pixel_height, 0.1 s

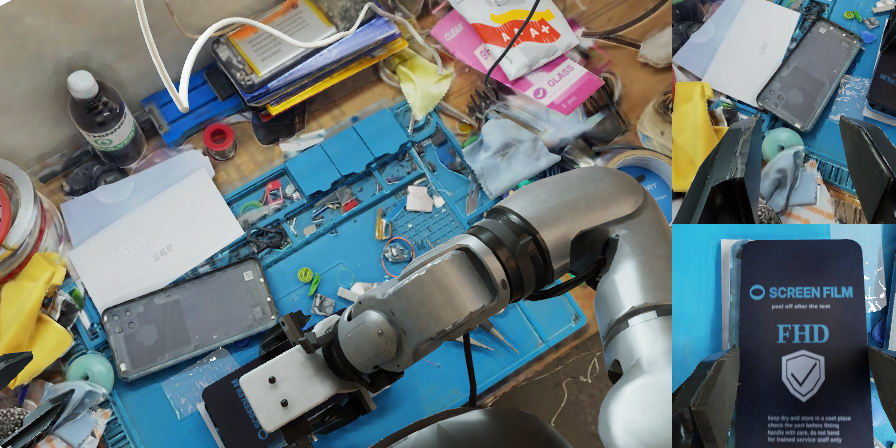R -45 662 61, -52 83 -19, -50 -11 86, 71. L -237 574 58, 48 62 62, 80 -2 -60, 43. Camera 697, 0 95 31, 100 0 0

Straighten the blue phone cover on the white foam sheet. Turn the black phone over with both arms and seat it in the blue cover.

R288396032500499500479 L042380122500500500499
